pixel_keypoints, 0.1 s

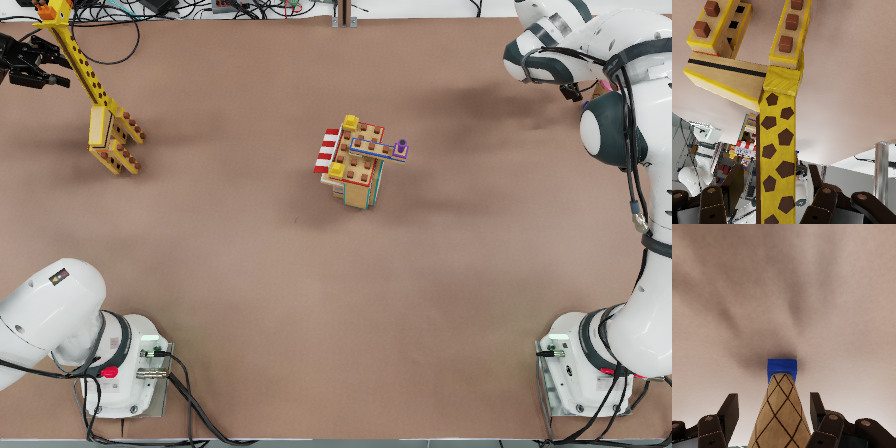R 655 -365 1148, 67 42 62, 25 -90 35, 63. L -616 -347 983, 88 24 41, -2 -85 53, 57. Camera 1038, -1 -35 -94

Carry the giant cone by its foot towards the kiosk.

R726258512741317511743284507 L171245498238262495227290497
